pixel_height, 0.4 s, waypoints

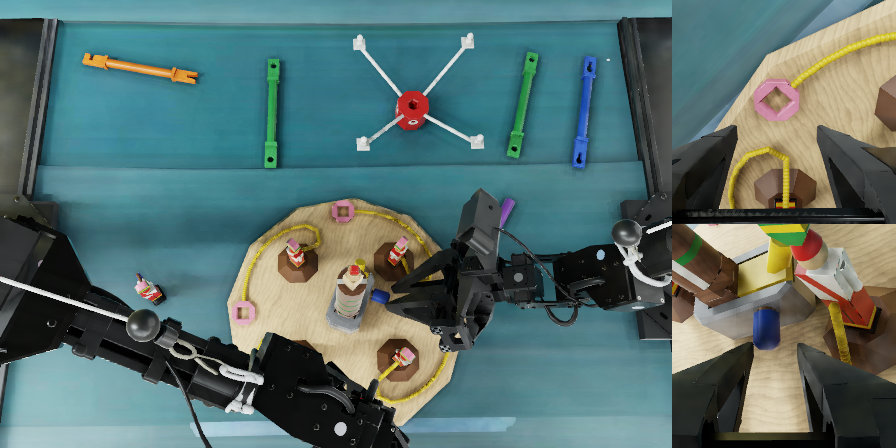R 82 739 121, -86 51 0, 31 51 80, 26. L 21 721 -25, 0 100 1, -72 -1 70, 46. Camera 775, 1 96 28, 100 -1 0

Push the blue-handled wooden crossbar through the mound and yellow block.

R407302041501499501496 L351420054500500500499
